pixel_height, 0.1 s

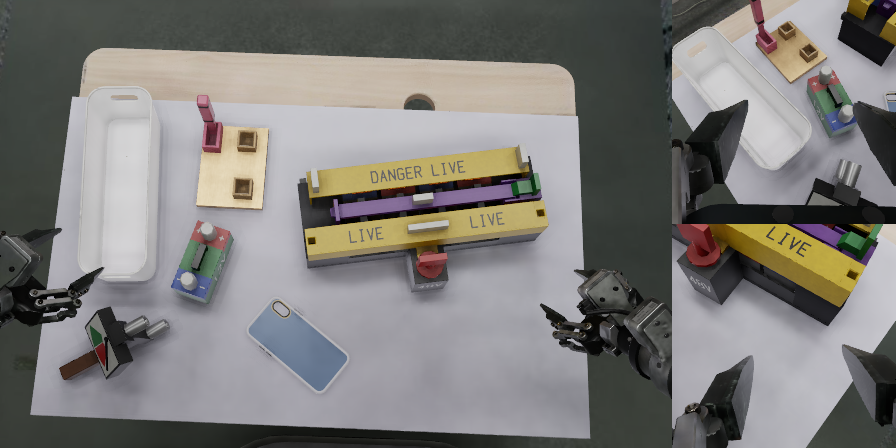R 296 1085 204, -33 80 50, 71 -14 69, 63. L -307 971 229, 44 70 56, 75 6 -66, 69. Camera 1230, 0 97 26, 100 0 0

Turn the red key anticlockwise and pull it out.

R509271148487458480479 L136247238494520508484
